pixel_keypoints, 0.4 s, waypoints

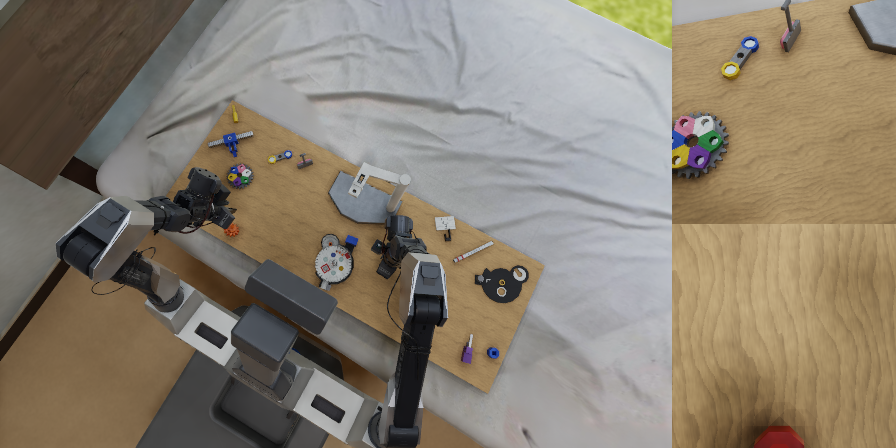R 164 117 1201, 0 24 97, 55 -81 20, 31. L -291 -47 1070, 29 -9 95, 73 66 -16, 26. Camera 1229, 0 -23 -97

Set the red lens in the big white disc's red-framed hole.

R559548503552561505554553500 L368478500399482501390468499
